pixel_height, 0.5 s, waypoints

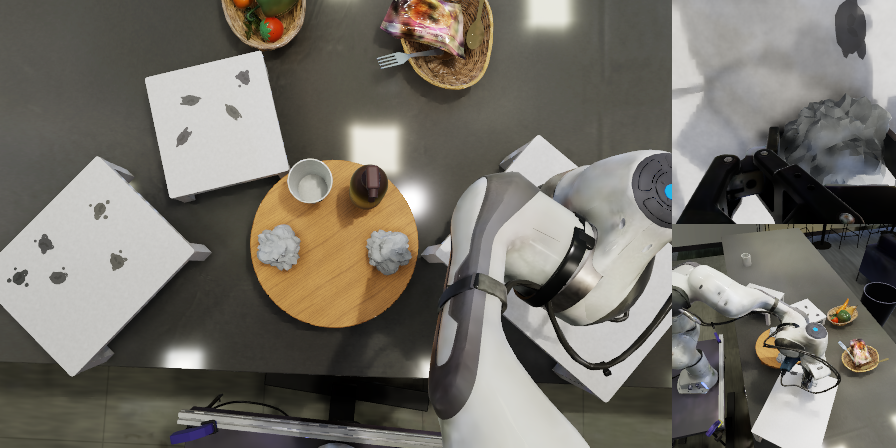R 280 741 75, 0 100 3, -74 -2 67, 76. Camera 899, -1 100 8, 100 1 0

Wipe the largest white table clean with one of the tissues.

R507227149496500500460
